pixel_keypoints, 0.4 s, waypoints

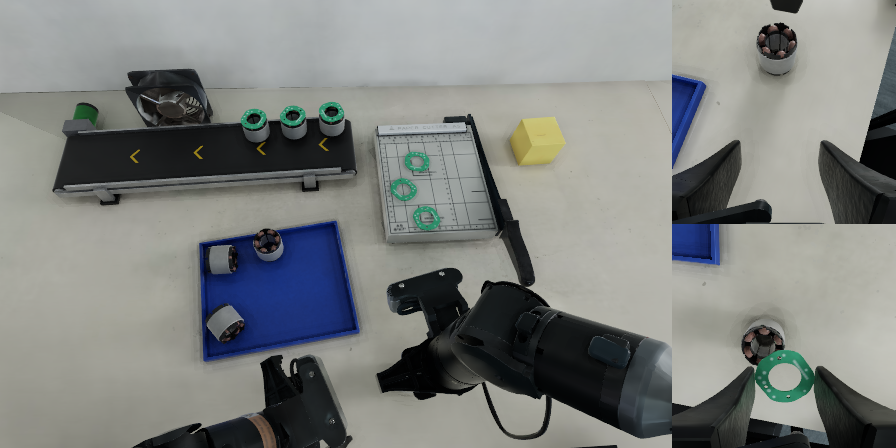R 123 178 506, 0 44 90, 96 -24 12, 43. L -6 238 509, 54 17 82, 40 81 -43, 57. Camera 589, 0 -46 -89

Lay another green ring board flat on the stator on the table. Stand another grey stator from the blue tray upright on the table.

R625718491577745493618724493 L425829500503840499477741502
